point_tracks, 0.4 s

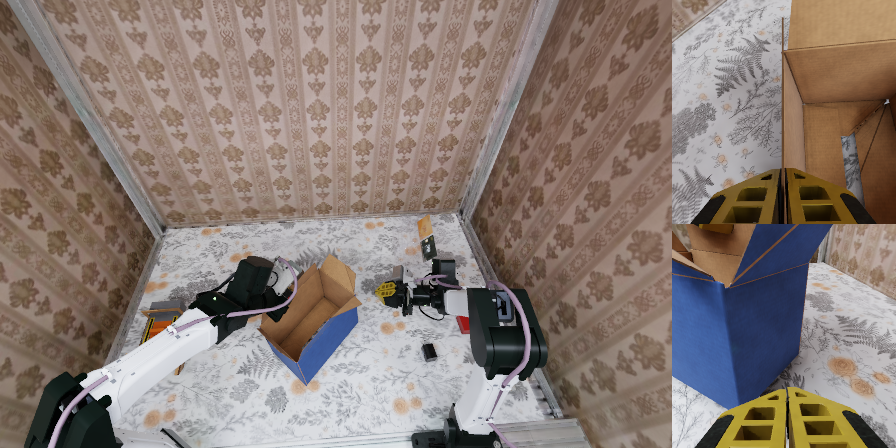R 124 191 880, -96 1 29, 19 -73 66, 0. L -124 172 807, 38 3 92, 77 55 -33, 3. Camera 896, -1 -67 -74
0: (425.4, 295.5, 0.845)
1: (380.1, 296.1, 0.873)
2: (380.8, 289.8, 0.886)
10: (258.7, 300.8, 0.696)
11: (290.5, 294.4, 0.803)
12: (284.1, 288.8, 0.810)

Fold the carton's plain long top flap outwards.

0: (425.3, 295.5, 0.845)
1: (380.1, 296.1, 0.873)
2: (380.8, 289.9, 0.886)
10: (249.9, 291.4, 0.716)
11: (289.9, 292.5, 0.805)
12: (284.8, 289.2, 0.817)
